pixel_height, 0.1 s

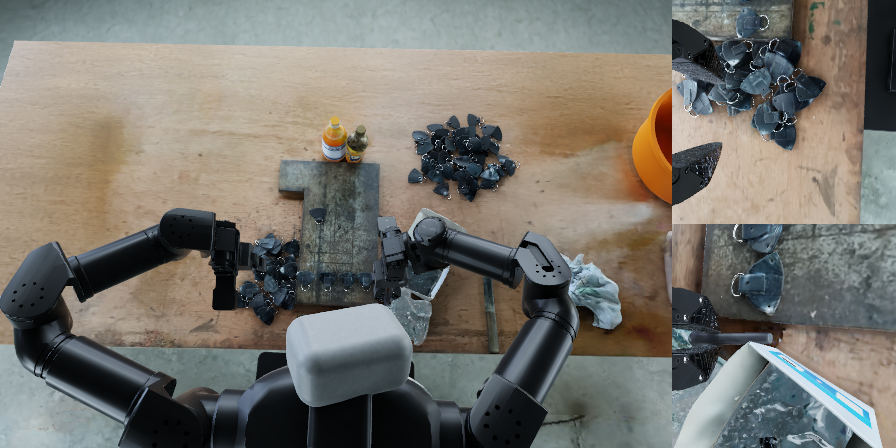R 149 1252 231, 2 96 -27, 100 0 7, 12. L -220 1145 282, 0 100 1, -100 0 0, 61. Camera 1271, 1 94 34, 100 -1 0

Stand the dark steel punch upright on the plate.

R387298053500500500488 L245270126500500500501
